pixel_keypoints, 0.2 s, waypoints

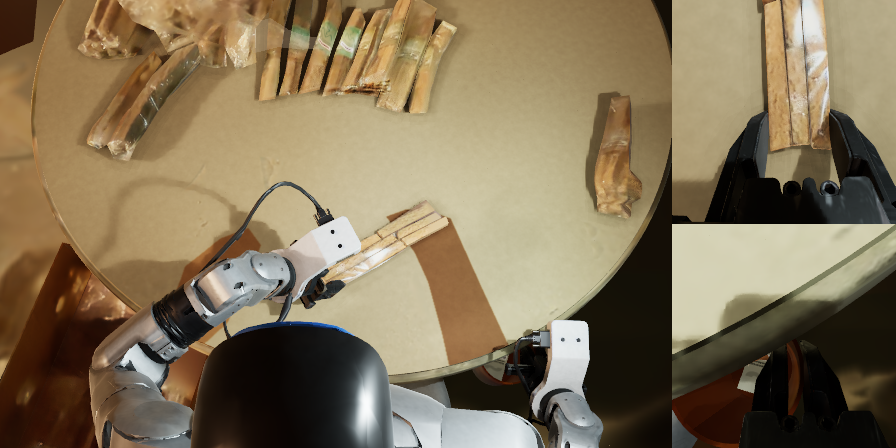R 284 183 903, -3 -40 91, 100 5 6, 9. L -5 68 871, 54 2 84, 48 81 -33, 41. Camera 850, 1 -36 -93

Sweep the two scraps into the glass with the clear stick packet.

R723769499687686500700688499 L444577499506595500486546499
